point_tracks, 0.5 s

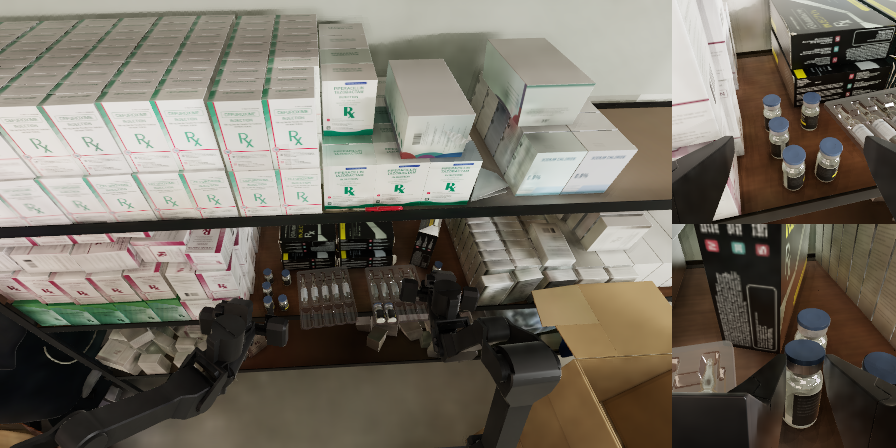R 267 146 937, 15 -46 87, 99 12 -11, 16. L -185 187 801, 14 -44 88, 99 13 -9, 69. Camera 853, 0 -66 -75
0: (440.2, 308.3, 0.832)
1: (428.5, 277.4, 0.939)
2: (442.3, 279.2, 0.935)
10: (235.1, 344.4, 0.695)
11: (274.5, 308.1, 0.797)
12: (237.1, 302.4, 0.806)

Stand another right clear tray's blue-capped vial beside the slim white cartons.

0: (439.9, 309.2, 0.835)
1: (430.8, 278.6, 0.941)
2: (439.2, 279.7, 0.939)
10: (235.1, 344.5, 0.695)
11: (274.3, 308.1, 0.798)
12: (237.1, 302.5, 0.806)
